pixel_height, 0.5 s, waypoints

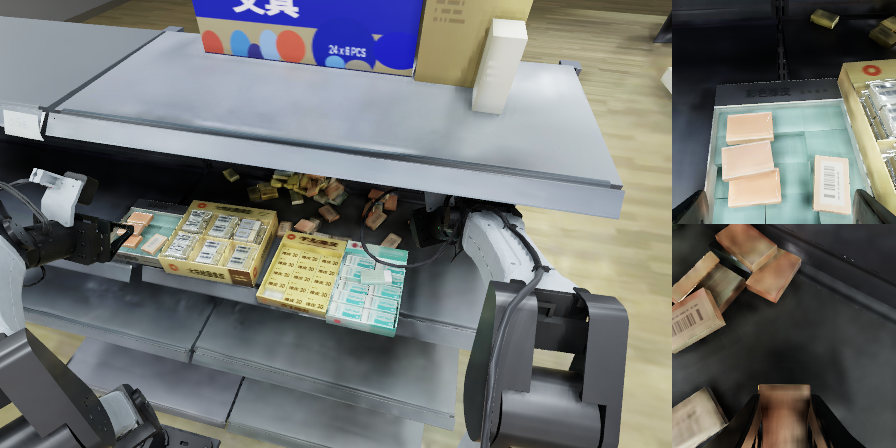R 164 523 507, -24 69 68, 94 0 33, 25. L -393 461 439, 23 54 81, 96 0 -27, 70. Camera 557, 0 72 69, 100 0 0

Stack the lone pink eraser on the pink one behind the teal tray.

R399235027479567499484 L109226096500500499501
